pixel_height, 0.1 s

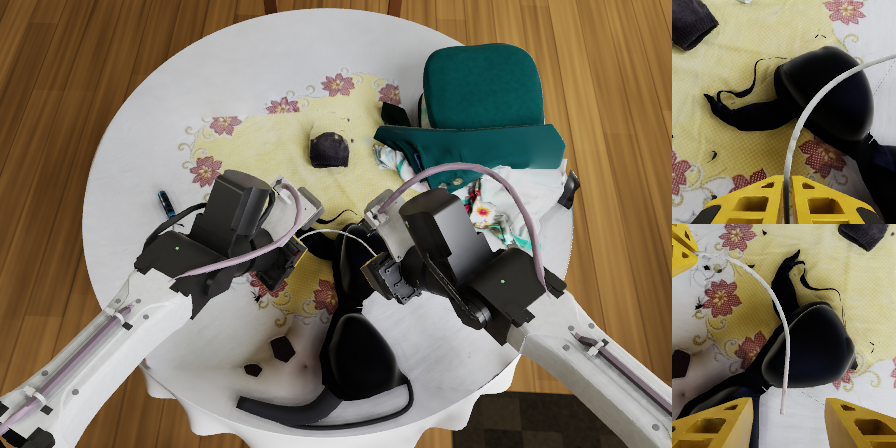R 75 697 296, -41 78 47, 75 0 66, 35. L -57 725 328, 46 77 44, 70 -1 -71, 3. Camera 904, 1 90 45, 100 -1 0

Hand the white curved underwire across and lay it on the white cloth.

R373251194500505500499 L293244179500500500497
